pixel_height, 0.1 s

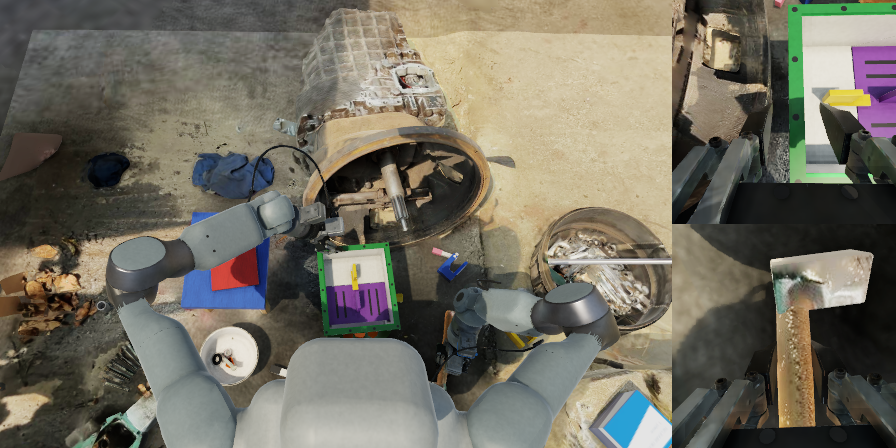R 292 1571 175, -15 88 -45, -97 -6 22, 27. L 6 1371 499, 54 84 5, 10 0 -100, 41. Camera 1583, -1 93 38, 100 1 0

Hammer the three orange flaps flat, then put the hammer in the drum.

R442373028500501501473 L342244211500500500499
